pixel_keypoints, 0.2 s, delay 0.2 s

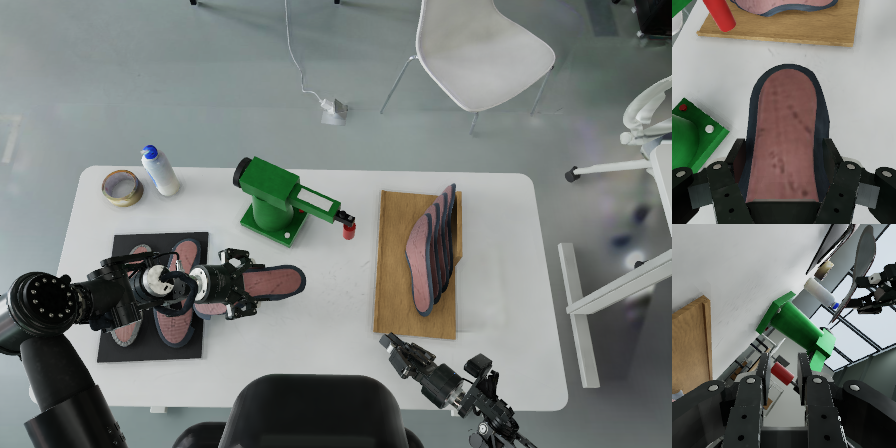R 112 245 1058, -70 -53 49, -55 -5 -84, 25. L -156 126 1072, 63 8 77, 16 96 -23, 68. Camera 1179, 2 -40 -92

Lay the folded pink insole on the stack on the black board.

R606736516572670521559676520 L363588509412599517399556515
